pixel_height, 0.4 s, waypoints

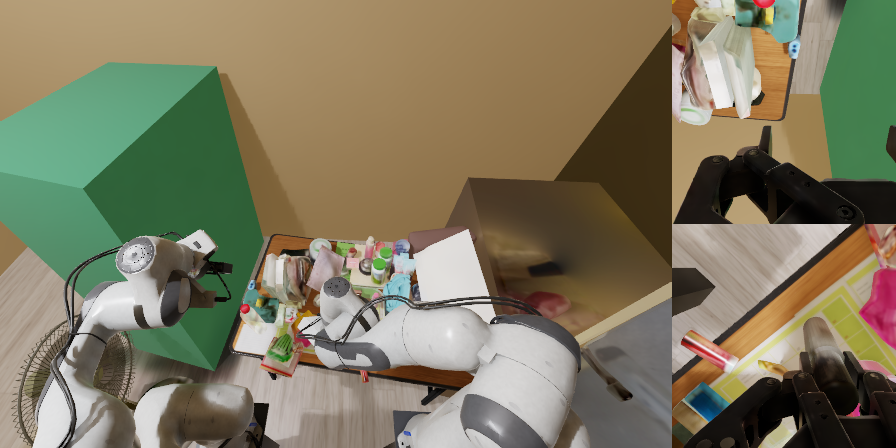R 10 999 360, -1 100 -2, -68 0 73, 29. L -352 741 466, 1 88 47, -100 0 2, 88. Camera 1123, 1 75 66, 100 -2 0

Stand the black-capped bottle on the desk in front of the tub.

R333339109503500498471 L213270382500500500501
